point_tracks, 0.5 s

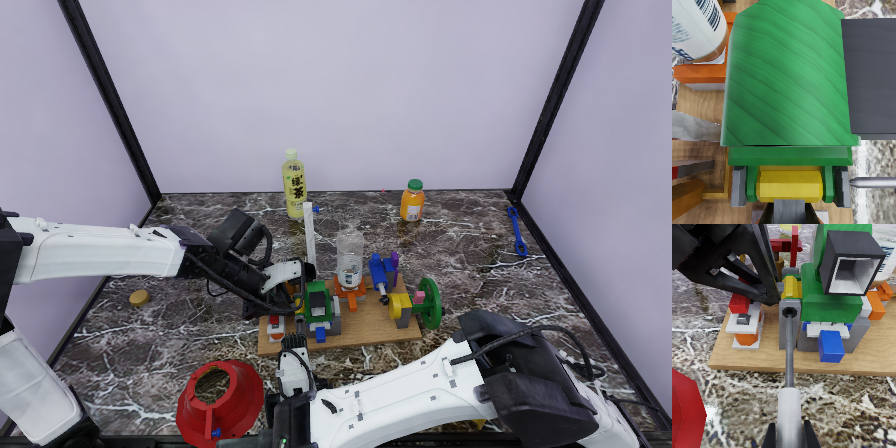R -58 255 591, -9 -23 97, 99 -10 7, 14. L -95 168 691, 61 55 58, 12 65 -75, 16. Camera 653, -1 -76 -65
0: (301.7, 430.3, 0.475)
1: (292.2, 374.9, 0.590)
2: (312.0, 372.3, 0.592)
10: (242.6, 280.8, 0.622)
11: (288.6, 315.8, 0.677)
12: (288.2, 300.7, 0.704)

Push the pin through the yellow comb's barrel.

0: (298.8, 422.2, 0.480)
1: (294.7, 368.5, 0.596)
2: (306.3, 367.4, 0.597)
10: (242.7, 280.8, 0.622)
11: (288.5, 312.4, 0.683)
12: (288.3, 304.0, 0.698)
